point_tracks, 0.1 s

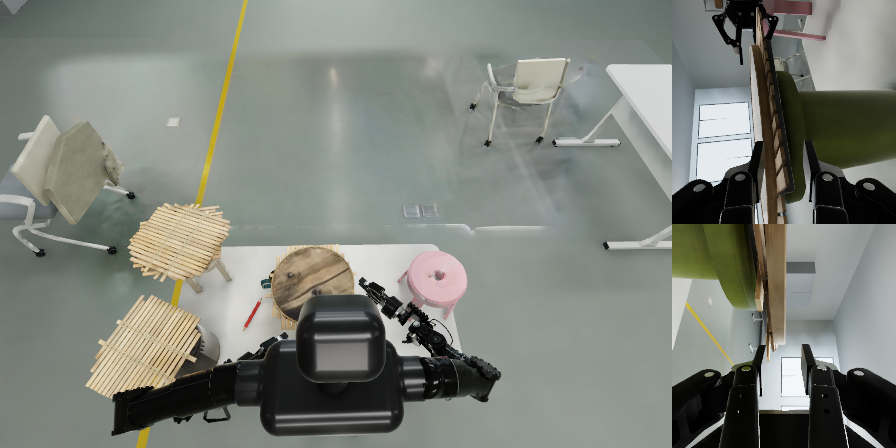R 98 216 1228, -73 -59 35, 1 -52 -85, 30. L -177 388 1126, 73 -44 53, -17 63 76, 31. Camera 1431, 2 -52 -85
0: (388.0, 304.2, 1.186)
1: (362.0, 284.9, 1.249)
2: (363.1, 279.9, 1.207)
10: (253.6, 361.6, 1.063)
11: (283.6, 341.1, 1.146)
12: (284.4, 335.6, 1.107)

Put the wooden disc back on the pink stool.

0: (386.5, 304.2, 1.186)
1: (360.6, 284.9, 1.249)
2: (361.7, 279.9, 1.206)
10: (253.6, 361.7, 1.064)
11: (283.6, 341.2, 1.146)
12: (284.4, 335.7, 1.107)
